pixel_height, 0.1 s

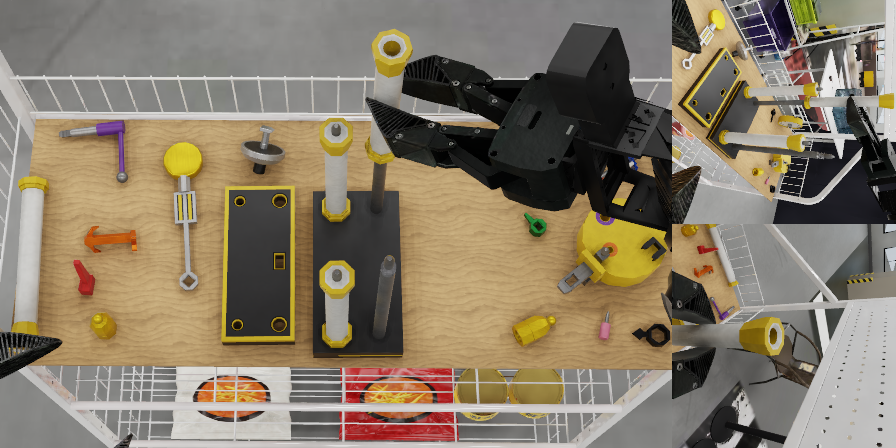R 40 748 390, -80 38 46, 50 -1 87, 18. L -179 839 185, 72 34 60, 64 0 -77, 94. Camera 1025, 0 94 35, 100 0 0

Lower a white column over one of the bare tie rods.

R388103266499500500497 L112379186500500500500
